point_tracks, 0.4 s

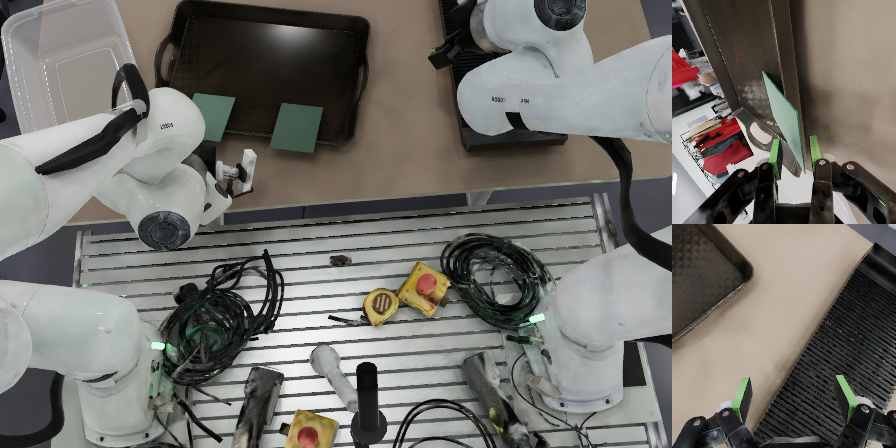R 208 -327 1089, -20 -17 97, 75 -66 4, 84. L -262 -166 1123, -9 -51 85, -7 86 51, 33. Camera 1043, -2 -33 -94
0: (483.3, 29.0, 0.974)
1: (432.1, 57.6, 1.087)
2: (475.8, 19.3, 1.092)
10: (184.3, 160.8, 1.021)
11: (192.5, 146.1, 1.136)
12: (191.1, 119.0, 1.110)

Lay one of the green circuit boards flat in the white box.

10: (182.8, 153.4, 1.011)
11: (191.2, 134.5, 1.122)
12: (190.3, 115.7, 1.104)
